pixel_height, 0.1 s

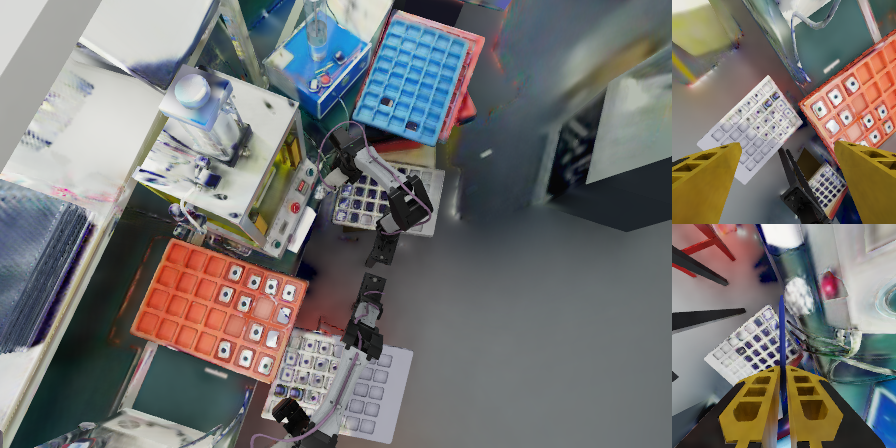R 23 1225 467, -20 98 0, -72 -15 68, 6. L -117 1081 -290, -41 91 -1, -58 -25 78, 94. Camera 1327, 0 97 24, 100 0 0

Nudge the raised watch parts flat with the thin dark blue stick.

R332186102492491518494 L292424246500500500501
